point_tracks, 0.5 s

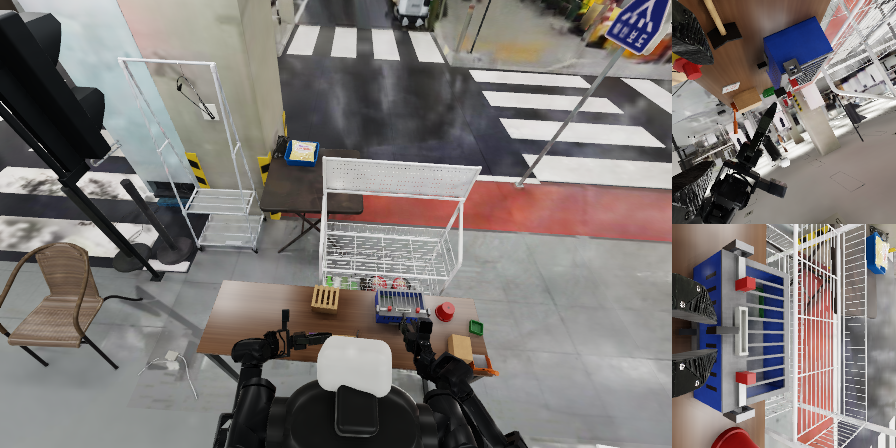R 307 415 1169, 3 -21 98, 100 6 -1, 26. L -2 447 1102, 98 -7 16, 14 -25 -96, 92. Camera 1303, 3 -64 -77
0: (415.5, 339.2, 1.052)
1: (402.8, 321.4, 1.169)
2: (413.7, 322.1, 1.169)
10: (305.5, 339.9, 1.083)
11: (337.6, 337.8, 1.049)
12: (333.7, 333.8, 1.156)

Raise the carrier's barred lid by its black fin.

0: (412.2, 337.3, 1.074)
1: (400.0, 319.7, 1.191)
2: (410.6, 320.5, 1.191)
